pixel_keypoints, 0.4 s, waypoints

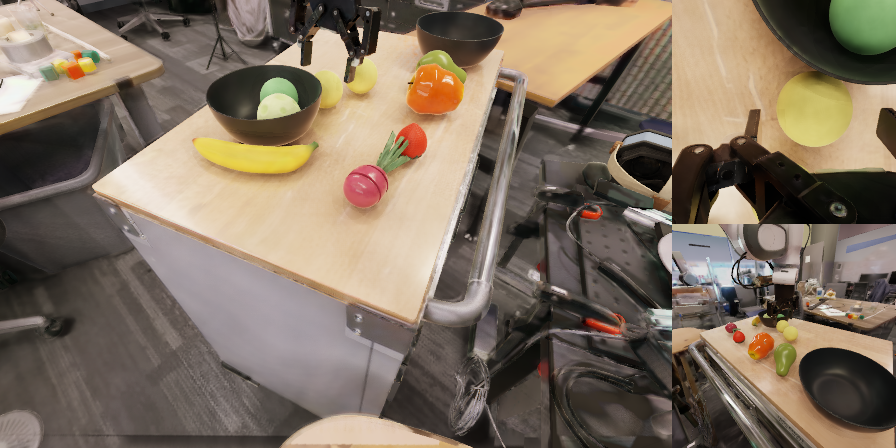R -15 -247 536, -15 75 65, -82 -46 35, 83. Camera 294, -1 -66 -75

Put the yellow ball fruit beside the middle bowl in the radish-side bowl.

R499187551513322548467295541
